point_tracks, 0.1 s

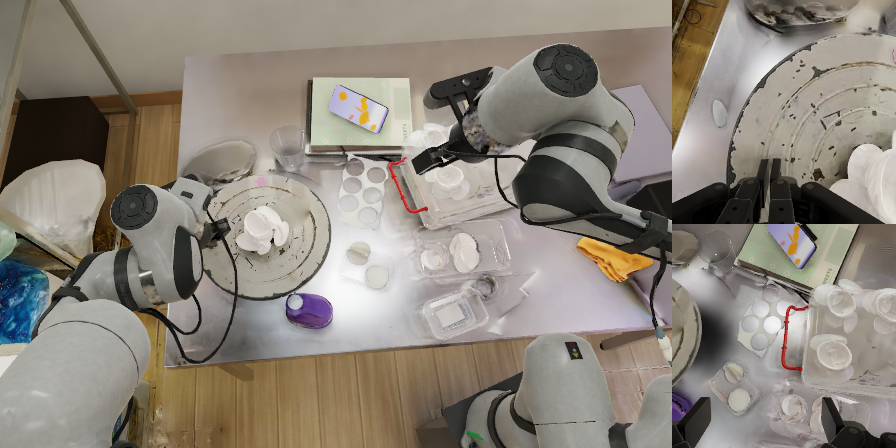R 192 -113 869, -19 17 97, 92 -32 24, 90. L -266 40 1017, 5 18 98, 91 -42 3, 7. Camera 1100, 0 -40 -92
0: (472.0, 140.1, 0.753)
1: (414.9, 171.2, 0.856)
2: (466.9, 153.7, 0.882)
10: (191.4, 234.0, 0.899)
11: (216.9, 240.2, 1.018)
12: (205.5, 245.5, 1.017)

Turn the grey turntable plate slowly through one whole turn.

0: (471.4, 139.8, 0.753)
1: (414.6, 170.9, 0.857)
2: (466.7, 153.4, 0.882)
10: (191.5, 235.2, 0.902)
11: (217.0, 241.3, 1.020)
12: (205.5, 246.5, 1.019)
